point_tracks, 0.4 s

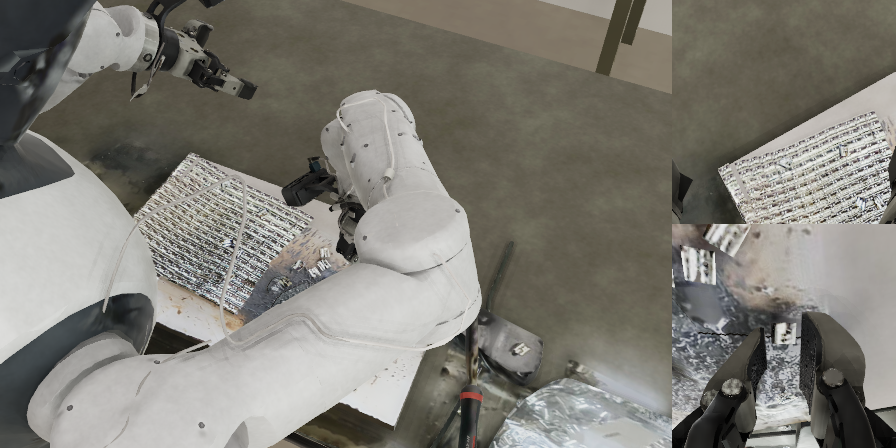R 40 56 1207, -2 67 74, 70 -52 49, 20. L -148 -221 1182, 66 6 75, 57 61 -55, 120. Camera 991, 0 -66 -75
0: (367.5, 205.5, 1.118)
1: (354.3, 270.3, 1.197)
2: (373.1, 255.4, 1.216)
10: (161.7, 49.5, 1.092)
11: (256.7, 93.8, 1.143)
12: (207.3, 43.1, 1.220)

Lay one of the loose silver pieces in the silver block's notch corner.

0: (367.4, 205.5, 1.118)
1: (358.1, 267.3, 1.201)
2: (369.4, 258.3, 1.212)
